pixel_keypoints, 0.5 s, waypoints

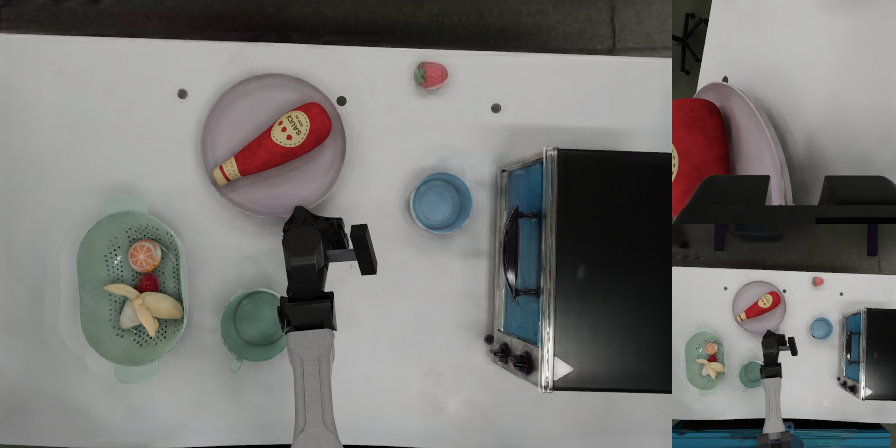R -67 -20 997, 12 -68 73, 23 73 64, 6. Camera 1046, 2 -2 -100

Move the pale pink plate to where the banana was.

R449554487460471487463483483
